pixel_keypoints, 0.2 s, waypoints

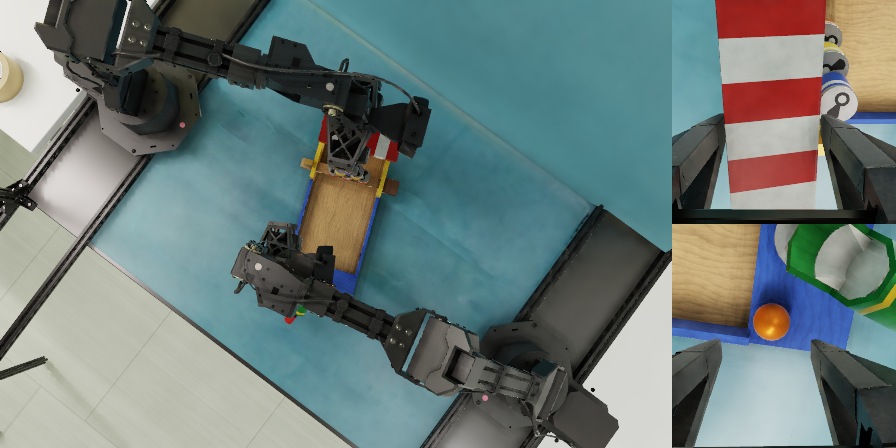R -85 79 971, 25 9 96, -12 99 -7, 45. L 44 -148 869, 21 12 97, -27 96 -7, 46. Camera 1068, 0 -6 -100

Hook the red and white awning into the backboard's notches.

R433560500458534500454589500 L513331508523375509526358506
